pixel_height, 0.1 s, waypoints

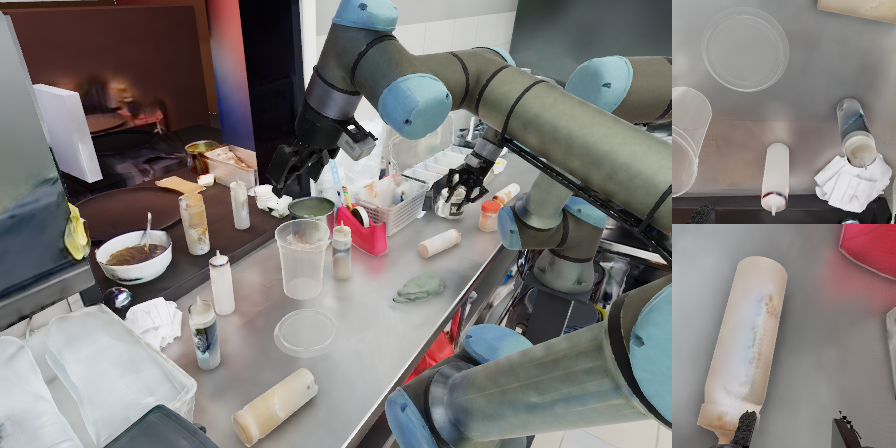R 373 601 1236, -44 90 -8, -69 -28 66, 41. L -71 301 687, -37 88 28, -60 1 -80, 87. Camera 732, 0 48 88, 100 0 0

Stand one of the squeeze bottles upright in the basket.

R457227057465516491535
